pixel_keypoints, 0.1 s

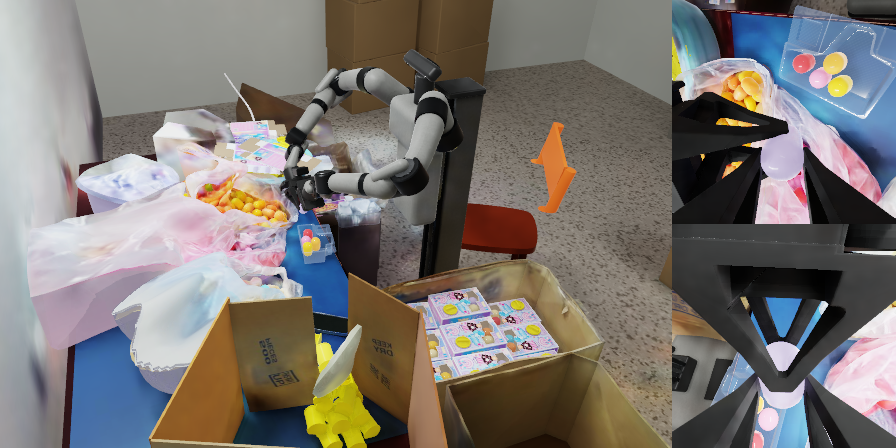R -109 -61 2016, 32 92 -23, -90 23 -36, 32. L -101 -63 1995, -24 39 89, 34 89 -29, 32. Camera 1296, 0 -83 -56

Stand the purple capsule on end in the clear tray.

R456424500476468502457474499 L477448500472480501468463499
